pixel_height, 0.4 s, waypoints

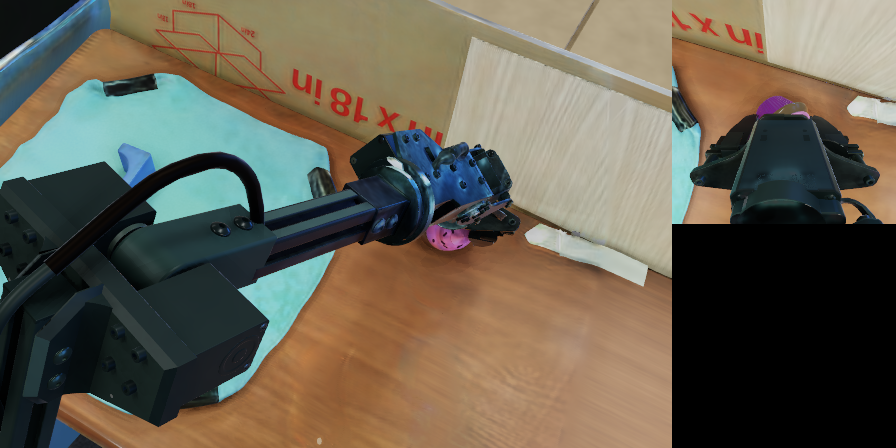R 89 577 386, 10 89 45, 97 1 -23, 46. Camera 608, 0 83 55, 100 0 0

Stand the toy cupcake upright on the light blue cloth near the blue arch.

R433229032501510499494
